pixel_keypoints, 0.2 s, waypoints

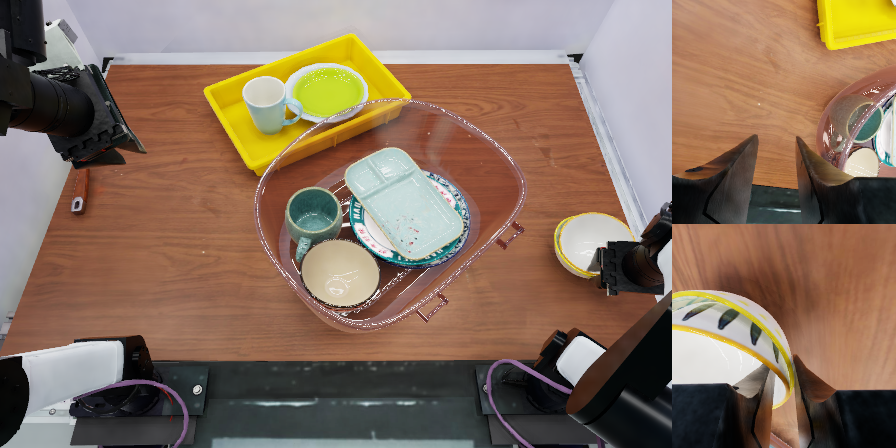R 429 84 721, 28 27 92, -12 96 -24, 13. L -281 -102 594, 6 -8 99, 90 -42 -9, 29. Camera 722, -1 -51 -86

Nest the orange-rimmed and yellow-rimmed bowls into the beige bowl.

R785557495762572492763590495 L234372500307377500278398500
